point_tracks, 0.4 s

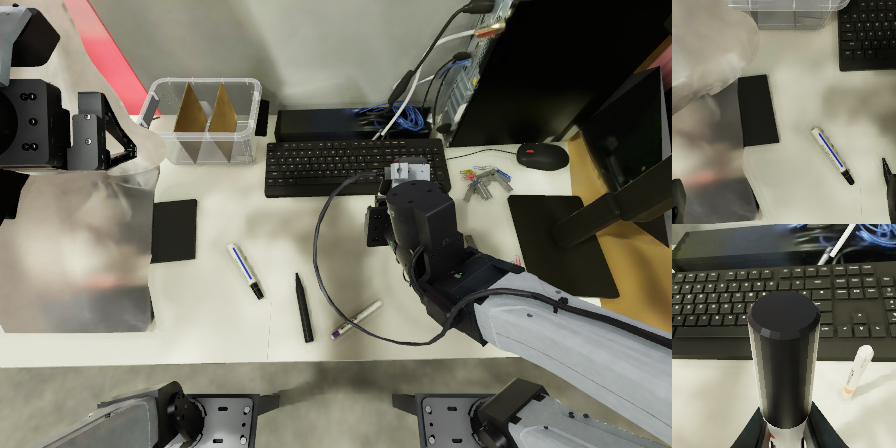R 81 -40 525, -18 -50 85, 98 -7 16, 16. L -271 -78 319, -1 -2 100, 100 -2 1, 98. Camera 572, 0 -47 -88
0: (409.5, 238.6, 0.423)
1: (372.9, 201.7, 0.522)
2: (393.1, 200.5, 0.528)
10: (-77.4, 107.3, 0.199)
11: (133.8, 148.2, 0.320)
12: (20.5, 150.1, 0.319)

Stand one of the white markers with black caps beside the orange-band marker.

0: (397.0, 230.6, 0.489)
1: (366.7, 190.5, 0.576)
2: (382.1, 187.5, 0.579)
10: (-77.5, 107.2, 0.199)
11: (133.8, 148.0, 0.319)
12: (20.4, 150.0, 0.319)
